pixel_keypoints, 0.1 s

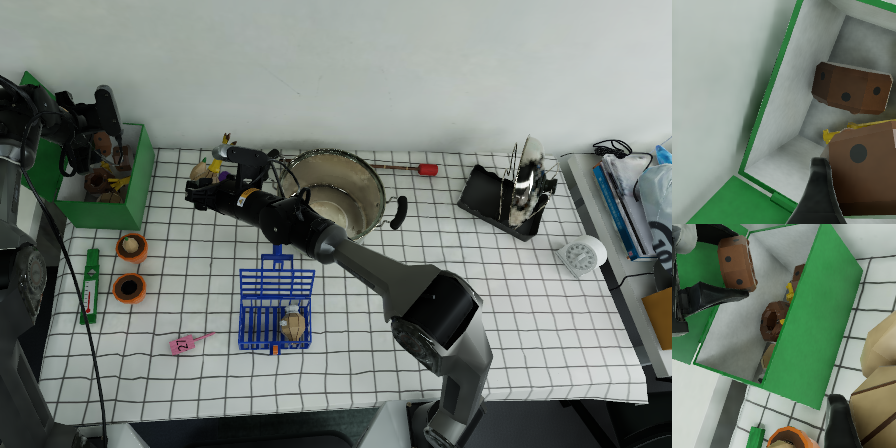R -235 -65 763, -74 -26 61, 64 0 77, 46. L -460 -156 809, -11 3 99, 27 96 0, 58. Camera 864, 16 -45 -88

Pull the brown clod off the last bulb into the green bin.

R413472490366440509376439461 L227347521258385517253357516
